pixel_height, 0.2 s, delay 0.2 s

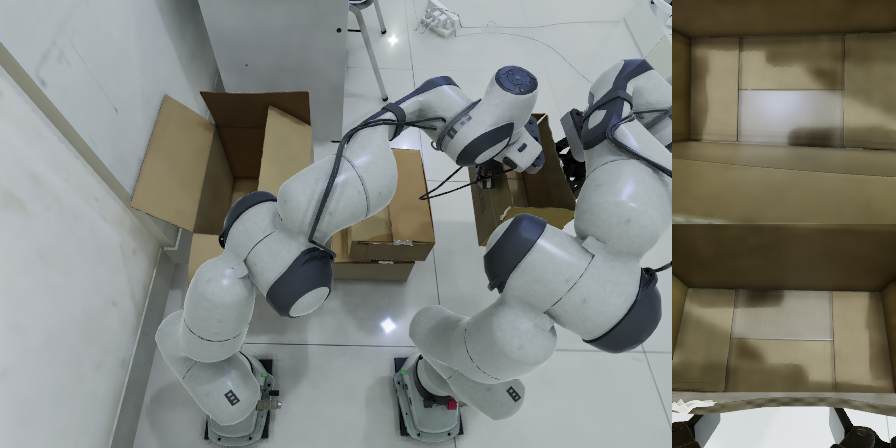R 534 773 534, -36 93 0, 3 1 100, 88. L 372 770 541, 20 98 10, -2 11 -99, 1. Camera 1165, 2 88 47, 100 -2 0

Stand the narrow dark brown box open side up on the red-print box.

R504179393501496507500 L463177404499499491499
